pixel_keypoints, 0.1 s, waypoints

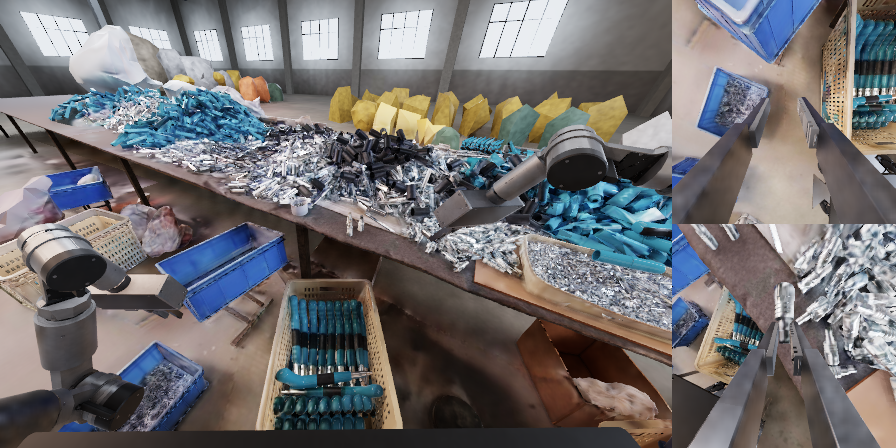R 261 35 587, -29 50 82, 93 -6 37, 10. L -402 221 552, -1 64 77, 100 0 1, 27. Base. Camera 441, 1 -83 -56

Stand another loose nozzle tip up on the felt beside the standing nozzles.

R634483507594520507600519500 L304606500348635500326635500 B500500499
